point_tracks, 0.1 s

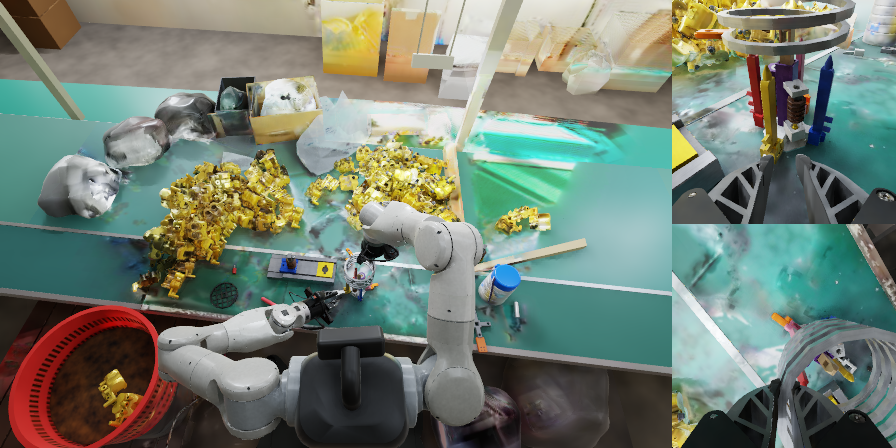R 117 119 1258, 0 54 84, -68 62 -40, 6. L 2 264 1315, 72 -17 67, 58 68 -45, 18. Camera 1310, -1 -54 -84
0: (372.9, 241.0, 1.157)
1: (372.3, 255.9, 1.263)
2: (367.5, 260.9, 1.253)
10: (310.8, 308.1, 1.234)
11: (339.5, 301.4, 1.306)
12: (333.4, 293.3, 1.323)

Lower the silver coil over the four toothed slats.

0: (372.7, 243.0, 1.165)
1: (371.5, 258.3, 1.270)
2: (367.9, 262.1, 1.262)
10: (310.8, 308.1, 1.234)
11: (339.5, 301.3, 1.306)
12: (333.5, 293.3, 1.323)
